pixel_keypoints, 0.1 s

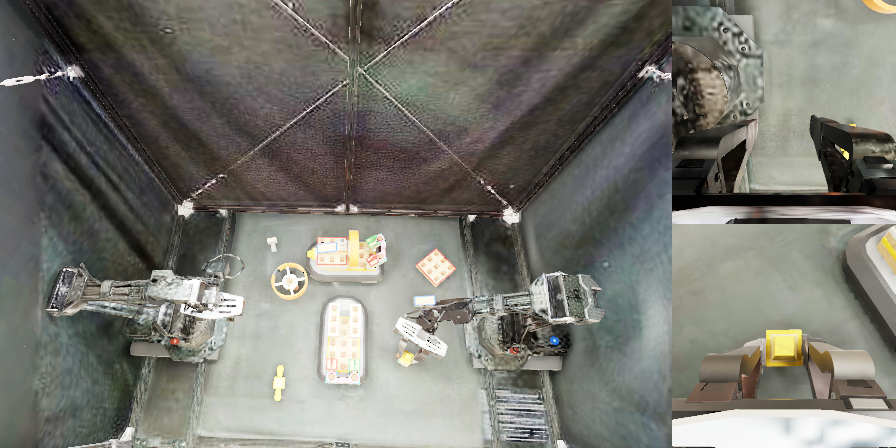R 210 388 1107, -28 77 58, -85 -48 22, 30. L -305 250 1023, 1 44 90, 100 2 -3, 45. Camera 1228, 0 -44 -90

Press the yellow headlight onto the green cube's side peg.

R588662499575700503568695497 L374621500401638500375637500
